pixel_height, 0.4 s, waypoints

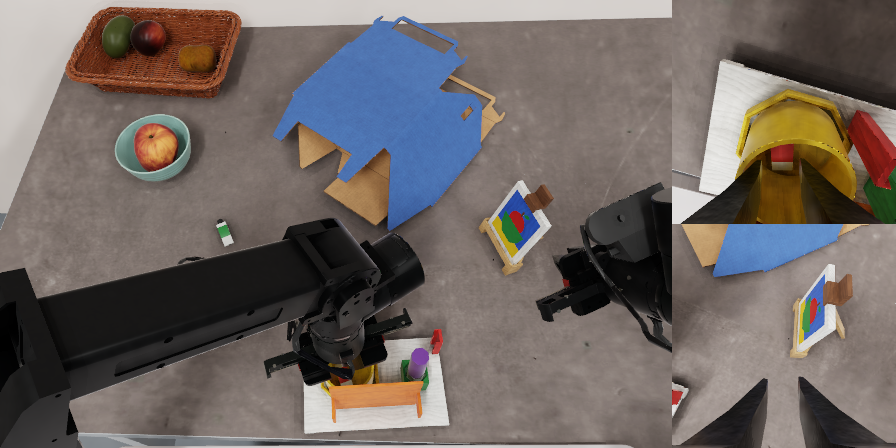R 223 519 248, -25 77 59, 92 0 39, 17. L -27 650 169, 0 100 -9, 95 3 32, 21. Camera 710, -5 87 50, 100 5 0

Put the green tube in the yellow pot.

R569259191500500500501 L340360088500501500499
